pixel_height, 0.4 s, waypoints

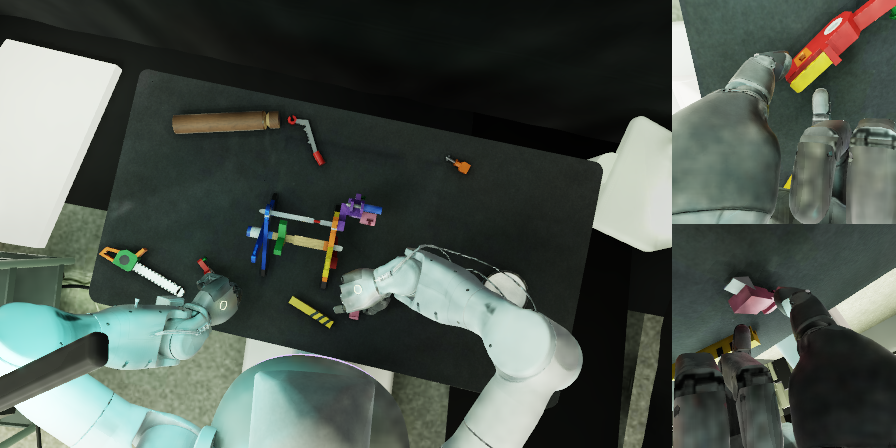R 43 1255 -145, -4 96 -29, 99 0 -14, 36, tips -51 -73 200, -48 -118 200, -27 -79 96, -7 -82 91, 12 -87 82. L -283 1243 -105, -33 90 27, 80 12 59, 33, tips -52 74 195, -51 118 196, -26 78 96, -7 82 92, 11 86 82. Camera 1287, 0 100 4, 100 0 0

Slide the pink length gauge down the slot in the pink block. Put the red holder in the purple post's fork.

R355306013501500499494t501498499i500500500r500500500 L219290023500500500492t502503499i501496499m500500500r500500500
